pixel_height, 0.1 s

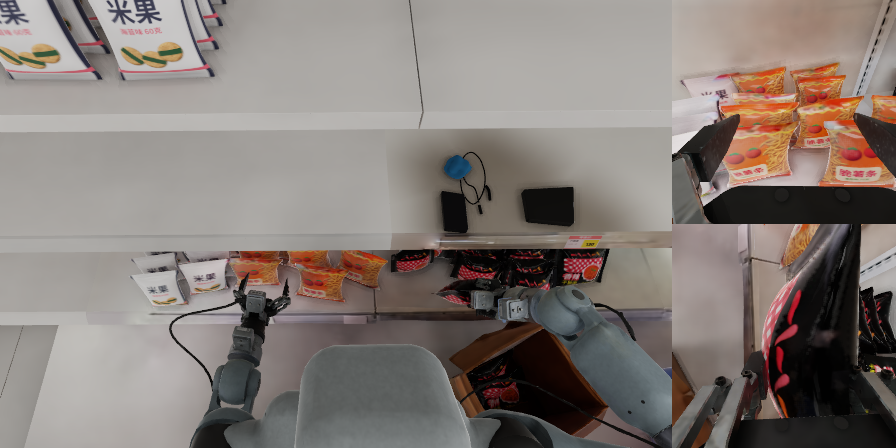R 335 1110 349, -41 82 39, -1 -44 90, 44. L -187 1092 393, 12 30 95, 99 3 -14, 101. Camera 1323, -1 89 45, 100 1 0

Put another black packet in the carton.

R483294266503505494494
